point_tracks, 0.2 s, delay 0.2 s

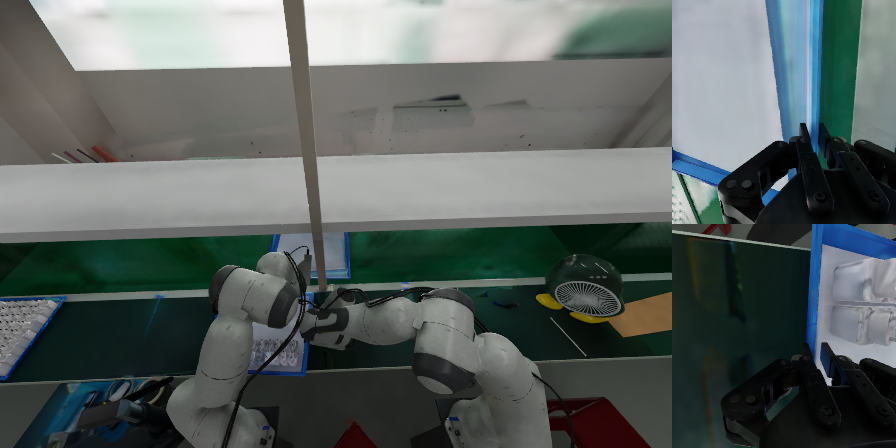R -118 484 1079, -45 71 55, -89 -32 -32, 17. L -216 269 1297, -2 34 94, -5 94 -35, 15. Camera 1142, -1 -69 -72
0: (319.5, 325.9, 1.013)
1: (311.8, 340.7, 1.085)
2: (303.6, 339.2, 1.073)
10: (289.5, 273.7, 1.185)
11: (292.6, 281.2, 1.291)
12: (293.4, 274.2, 1.303)

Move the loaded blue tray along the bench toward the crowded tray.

0: (320.9, 326.1, 1.013)
1: (314.2, 341.0, 1.087)
2: (304.2, 339.2, 1.073)
10: (288.9, 274.1, 1.184)
11: (292.2, 282.5, 1.289)
12: (293.0, 273.5, 1.304)
